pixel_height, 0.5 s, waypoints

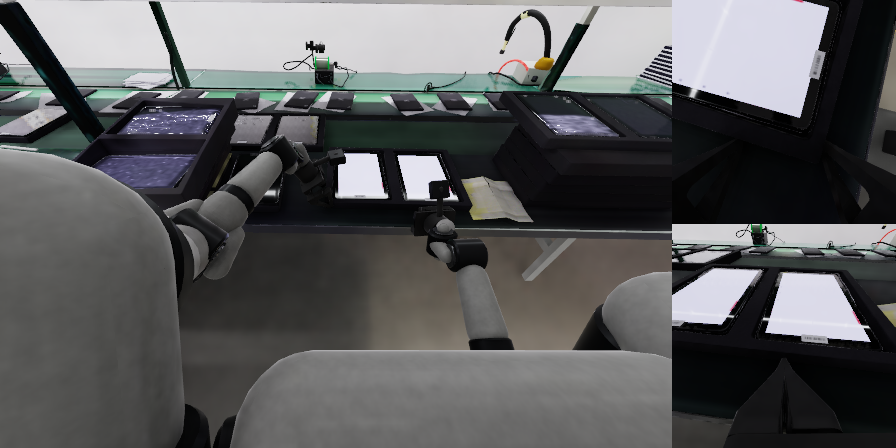R 242 492 524, -8 39 92, 100 -1 9, 0. L -27 485 586, 48 86 16, 25 4 -97, 90. Base. Camera 499, 0 72 69, 100 -1 0

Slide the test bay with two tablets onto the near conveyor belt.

R421206015 L327193017501499500499 B500500500
